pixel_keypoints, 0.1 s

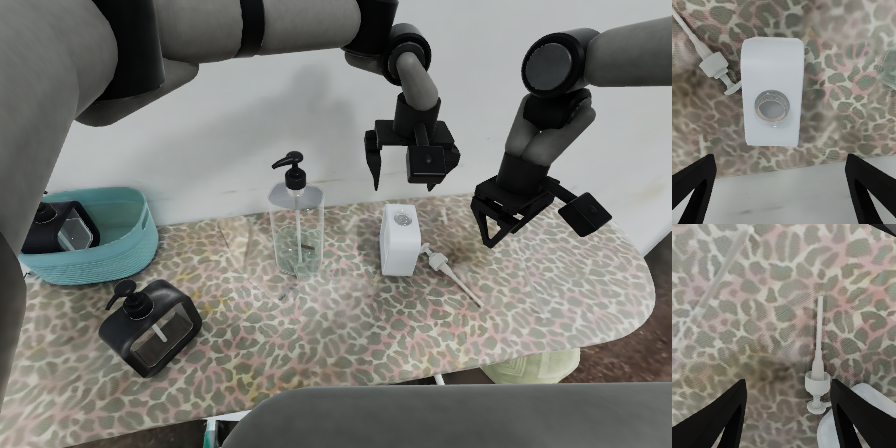R 256 14 515, 5 78 63, -83 38 -41, 54. L 106 -65 524, -1 73 68, -100 -1 -1, 82. Base. Camera 509, 0 -70 -72

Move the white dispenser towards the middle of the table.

R689409500680496503648526500 L581335507537441505598444506 B500500500
